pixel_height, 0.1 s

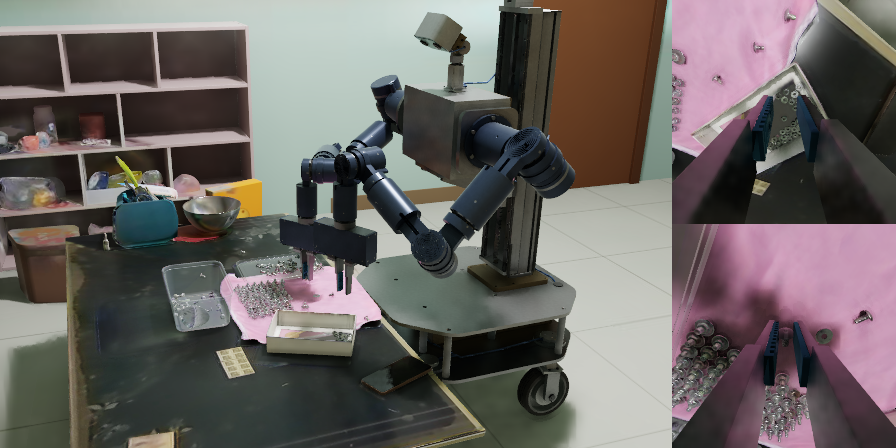R -80 807 1793, 0 100 -2, 82 -1 -57, 12. L 20 728 1545, -1 100 0, 77 1 -64, 19. Camera 848, 0 34 94, 100 0 0

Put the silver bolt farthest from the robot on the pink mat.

R308276038500500500488 L344288120500500500499
